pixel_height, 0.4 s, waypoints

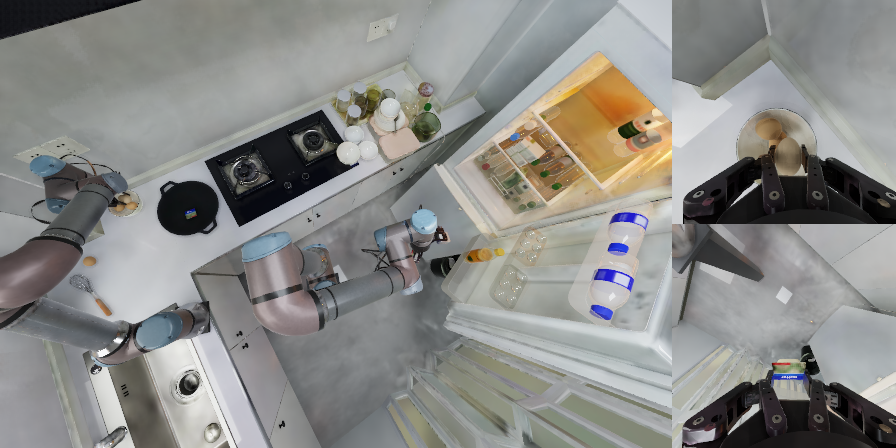R 430 878 108, 37 91 -21, 42 4 91, 49. L -918 1032 370, -1 100 0, 16 0 99, 42. Camera 1114, 8 96 25, 100 -8 0

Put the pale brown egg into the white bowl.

R371241243509488531459 L120197108500500500512
